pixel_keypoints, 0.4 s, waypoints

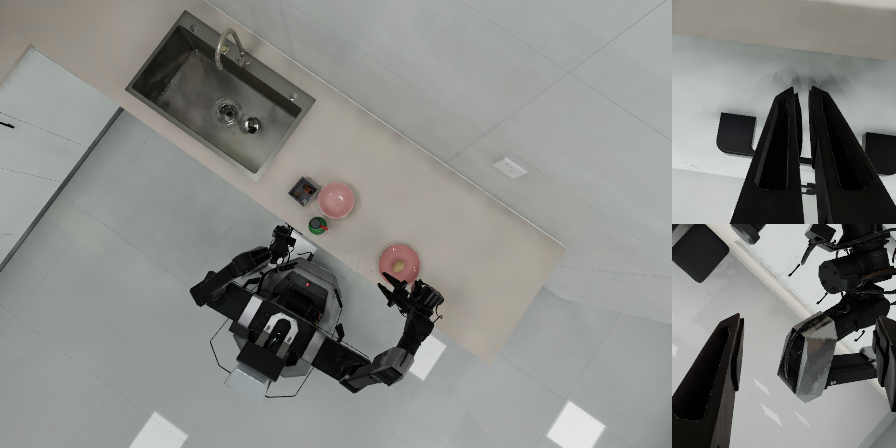R 166 200 1250, -63 -58 52, -19 76 62, 49. L -197 8 1548, 39 -71 59, 89 46 -3, 4. Camera 1478, 0 -6 -100

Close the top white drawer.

R571618500549571497544594503 L445529499459500498457498498
